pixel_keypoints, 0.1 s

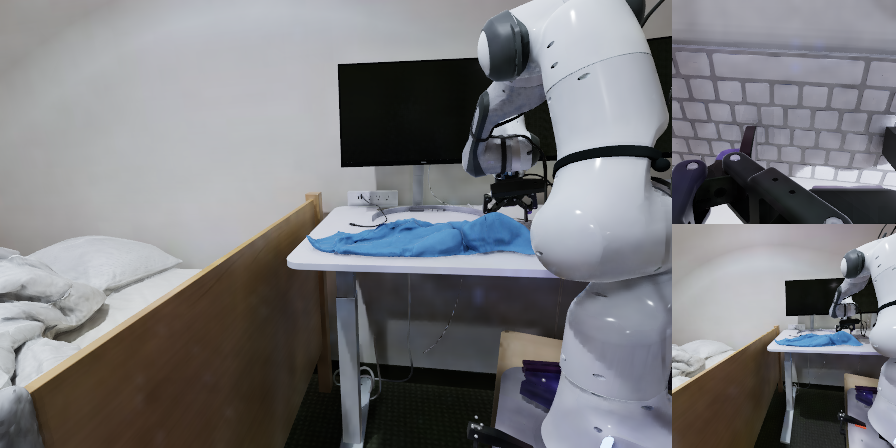R 552 -5 1086, 25 84 47, -94 9 33, 88. Camera 300, -5 -97 -24

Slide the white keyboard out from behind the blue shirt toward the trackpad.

R658440517678486519642492519
